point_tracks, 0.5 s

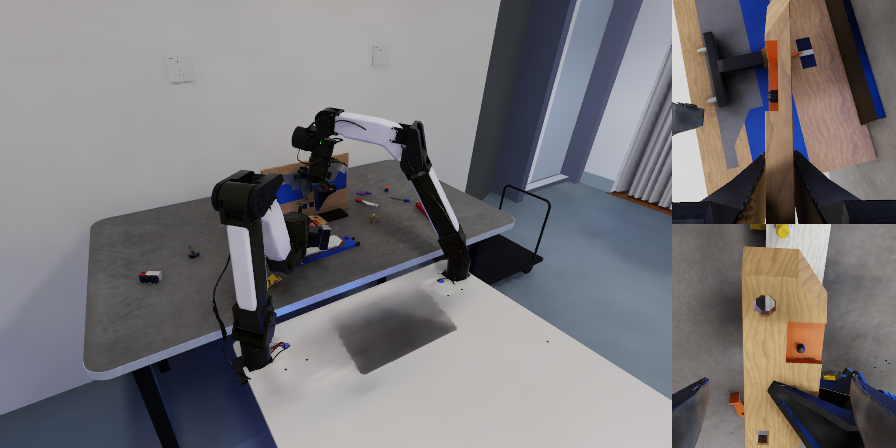R -73 -64 1098, -21 91 36, 53 42 -74, 70. L -111 -6 1099, -3 -38 92, -17 91 37, 11. Camera 666, 0 -87 -49
0: (319.1, 162.9, 1.054)
1: (304.1, 196.8, 1.131)
2: (318.8, 208.3, 1.064)
10: (295.5, 239.1, 0.989)
11: (297.5, 226.8, 1.105)
12: (298.9, 217.3, 1.094)

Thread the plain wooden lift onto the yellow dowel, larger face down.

0: (319.6, 164.7, 1.057)
1: (306.0, 198.7, 1.136)
2: (320.7, 210.0, 1.068)
10: (295.6, 239.2, 0.989)
11: (297.8, 225.2, 1.103)
12: (298.7, 219.0, 1.096)
